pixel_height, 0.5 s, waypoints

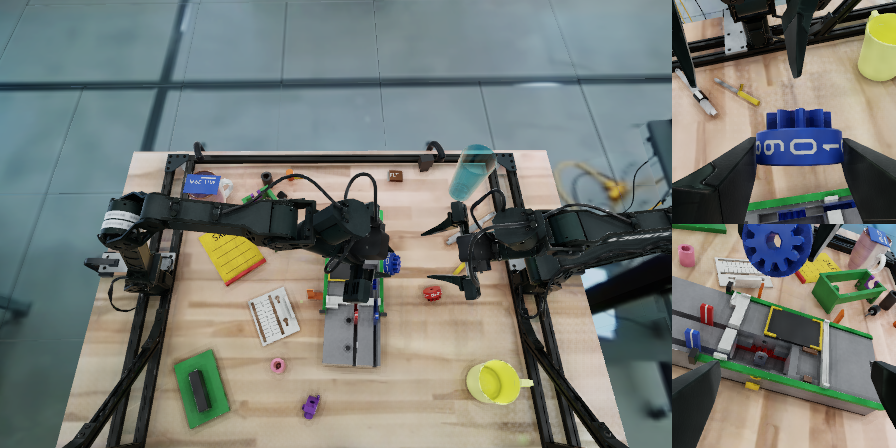R 187 730 266, -86 50 5, -11 -28 96, 81. L 94 706 240, 78 62 -5, -15 11 -98, 43. Camera 937, -1 91 42, 100 1 0

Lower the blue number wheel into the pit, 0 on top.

R437255193468511496501 L387263231500500500457
